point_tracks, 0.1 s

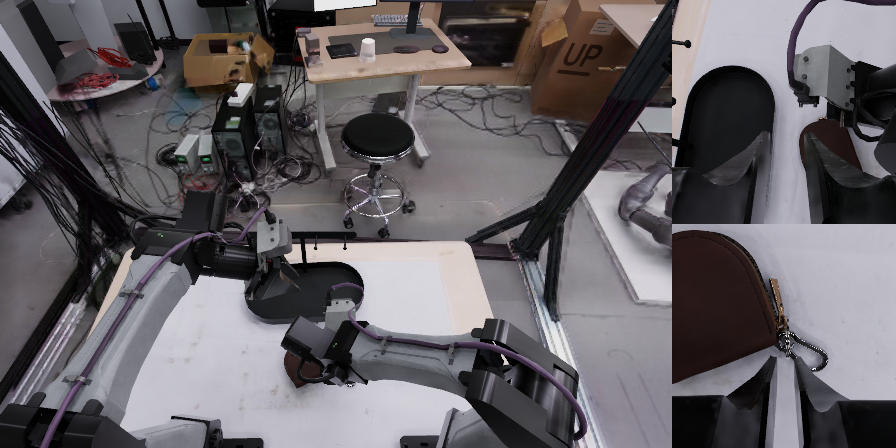R 7 308 748, 0 26 97, 100 -4 1, 12. L -77 103 648, 89 18 42, 13 78 -62, 24. Camera 809, -1 -65 -76
0: (339.8, 379.4, 0.632)
1: (331.8, 370.1, 0.747)
2: (346.9, 369.5, 0.748)
10: (226.9, 272.3, 0.598)
11: (294.4, 291.1, 0.635)
12: (293.1, 270.3, 0.661)

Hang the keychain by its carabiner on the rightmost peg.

0: (340.8, 380.5, 0.640)
1: (332.6, 372.6, 0.755)
2: (348.0, 371.7, 0.756)
10: (226.9, 272.3, 0.598)
11: (294.4, 291.1, 0.635)
12: (293.1, 270.4, 0.661)
